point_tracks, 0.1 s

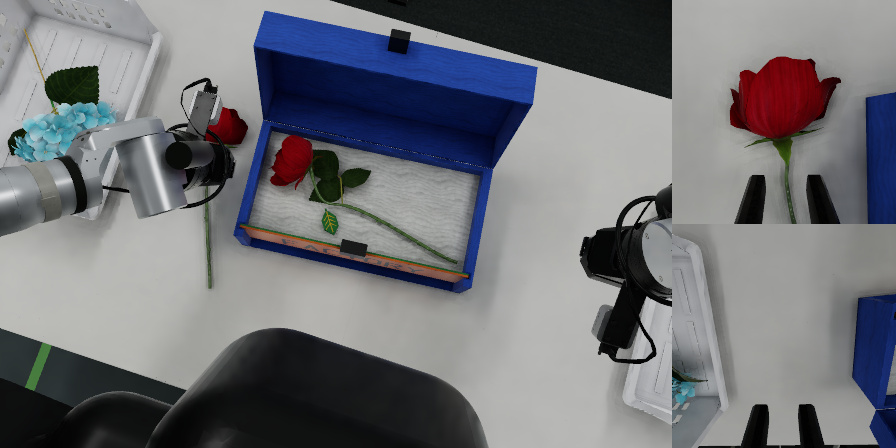R 369 59 851, -1 20 98, -95 -30 5, 23. L -218 -109 1054, 8 -15 98, 97 23 -5, 31. Camera 1071, 0 -19 -98
0: (657.9, 254.9, 0.733)
1: (628.4, 273.2, 0.850)
2: (597.1, 263.6, 0.852)
10: (180.9, 162.0, 0.935)
11: (219.1, 161.3, 1.052)
12: (189.5, 154.5, 1.055)

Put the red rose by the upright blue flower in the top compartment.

0: (657.8, 254.9, 0.733)
1: (628.9, 273.4, 0.850)
2: (596.8, 263.4, 0.852)
10: (183.1, 166.5, 0.948)
11: (220.4, 165.7, 1.065)
12: (191.4, 158.9, 1.068)
